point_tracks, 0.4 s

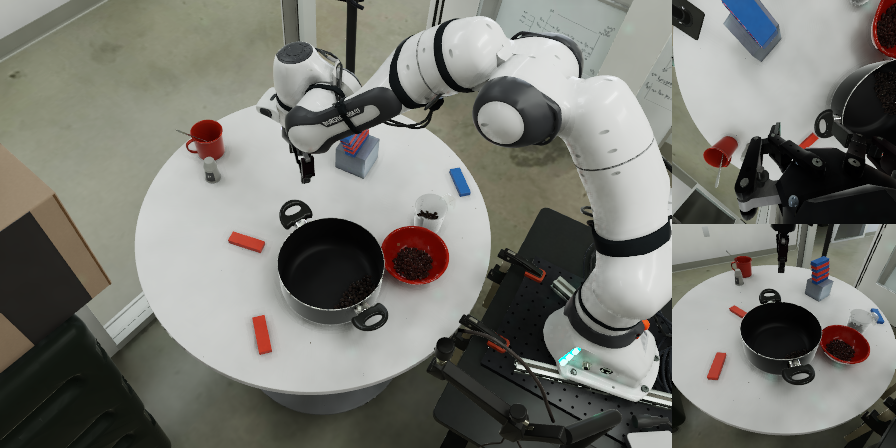R -85 -136 1376, -3 53 84, 33 80 -50, 88. Camera 1243, 1 -57 -82
0: (298.6, 132.1, 1.275)
1: (293.2, 149.1, 1.403)
2: (306.7, 183.8, 1.349)

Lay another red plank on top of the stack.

0: (275.1, 150.9, 1.275)
1: (278.3, 166.8, 1.405)
2: (278.7, 203.2, 1.344)
